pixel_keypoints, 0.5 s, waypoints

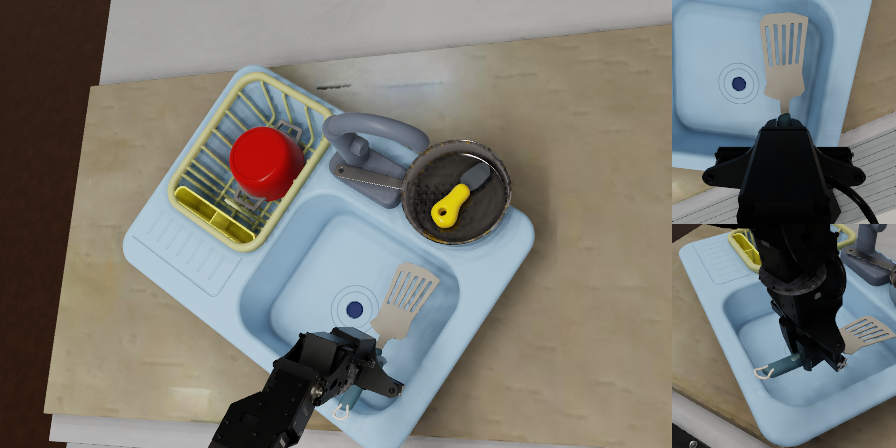R 30 139 708, 36 13 93, 84 39 -38, 15. Camera 799, -31 -25 -92

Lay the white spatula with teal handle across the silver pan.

R487663444535623445552639453
